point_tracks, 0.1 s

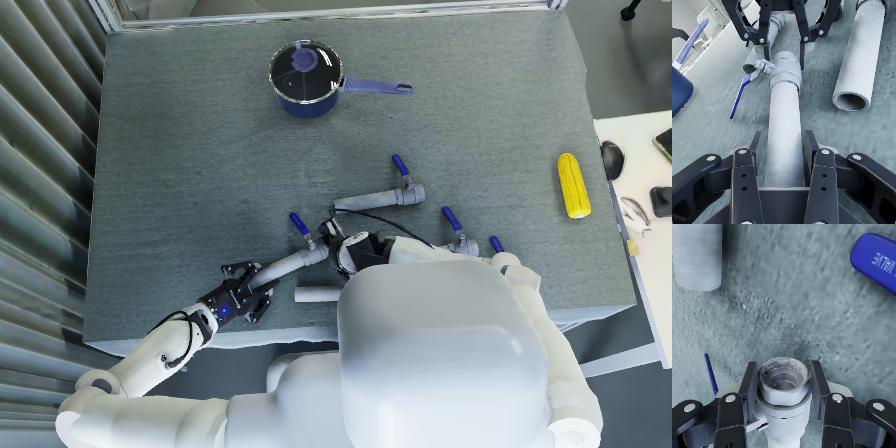R -19 51 1308, -32 -5 95, 39 90 18, 43. L -143 108 1289, 67 -44 59, 39 89 23, 42. Camera 1277, -1 -33 -94
0: (345.8, 252.6, 1.194)
1: (321.6, 234.5, 1.302)
2: (332.9, 260.2, 1.313)
10: (226.1, 303.4, 1.218)
11: (275.7, 286.8, 1.296)
12: (263.7, 261.6, 1.282)

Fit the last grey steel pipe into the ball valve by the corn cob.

0: (346.1, 252.5, 1.193)
1: (321.0, 231.3, 1.300)
2: (335.1, 263.2, 1.314)
10: (226.2, 303.5, 1.218)
11: (276.1, 287.9, 1.297)
12: (263.2, 260.7, 1.281)
